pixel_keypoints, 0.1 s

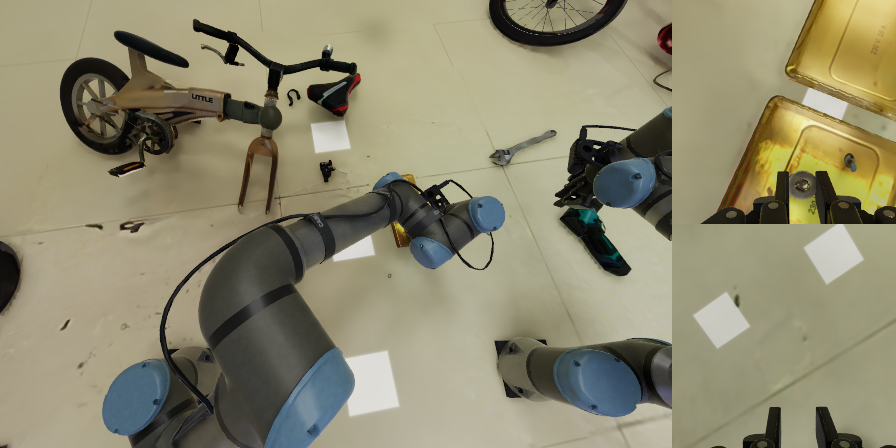R 607 -67 719, -1 37 93, 40 -85 35, 26. L 238 2 840, -22 5 97, 83 -51 22, 20. Camera 817, 1 -37 -93

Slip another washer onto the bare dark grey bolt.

R765427500722475498724451502 L596496502579498501571505503
